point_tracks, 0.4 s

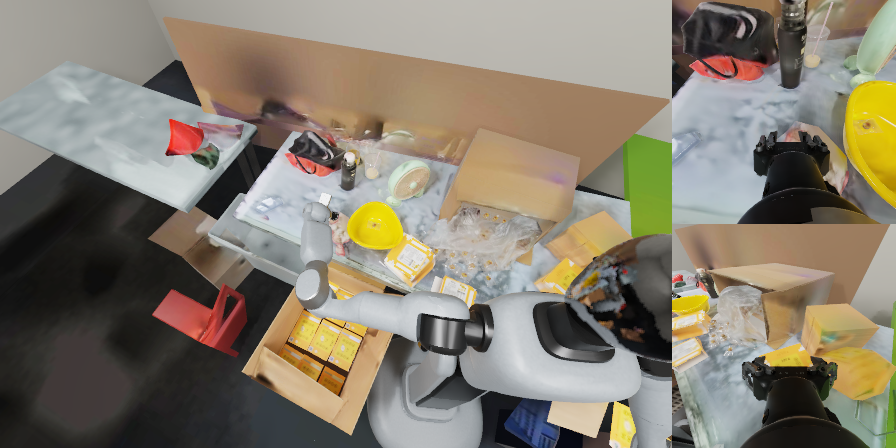R 950 210 1099, -23 -35 91, 96 -24 15, 102. L -26 -52 1401, 16 -7 98, 94 32 -13, 51. Camera 1224, 0 -51 -86
0: (629.0, 299.4, 0.990)
1: (578.8, 285.0, 1.090)
2: (606.0, 276.2, 1.109)
10: (325.5, 213.8, 1.283)
11: (337.5, 215.3, 1.396)
12: (323.5, 210.5, 1.406)

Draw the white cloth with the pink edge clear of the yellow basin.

10: (326.1, 215.3, 1.295)
11: (338.0, 216.7, 1.408)
12: (324.3, 212.0, 1.417)
